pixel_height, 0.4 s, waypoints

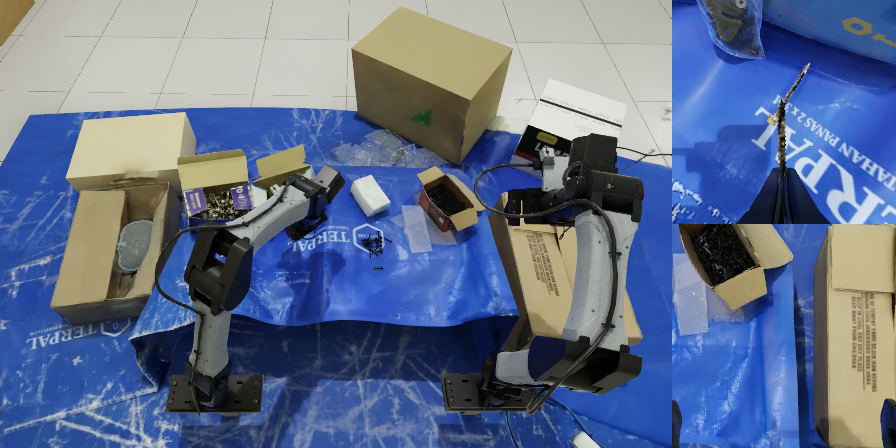R 389 684 468, 0 88 48, 100 1 -2, 98. L -104 895 566, -25 92 31, 78 0 62, 3. Camera 988, -1 84 54, 100 1 0

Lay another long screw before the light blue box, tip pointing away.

R533211304500500500500 L300217087504566502497
